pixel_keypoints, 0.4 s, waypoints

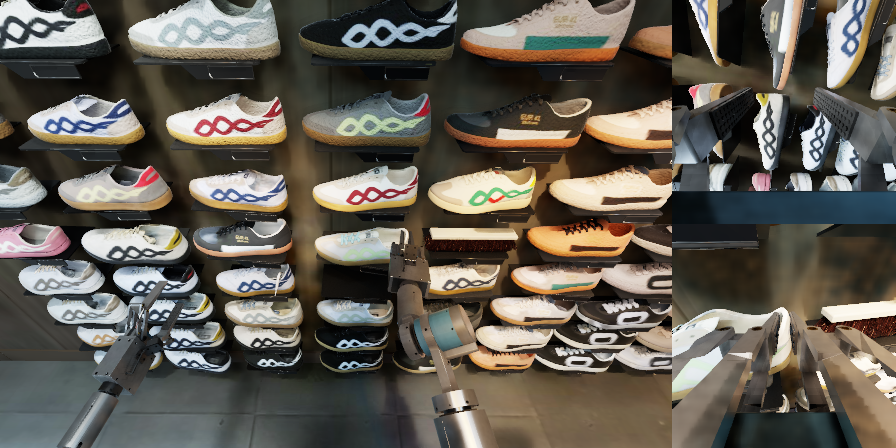R 183 33 836, 16 -44 88, 98 13 -12, 12. L -394 168 766, 13 -64 76, 15 77 62, 77. Base. Camera 810, 0 -75 -66

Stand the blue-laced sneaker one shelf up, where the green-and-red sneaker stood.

R566548545561513539569514541 L308673500347624503326583497 B500500501
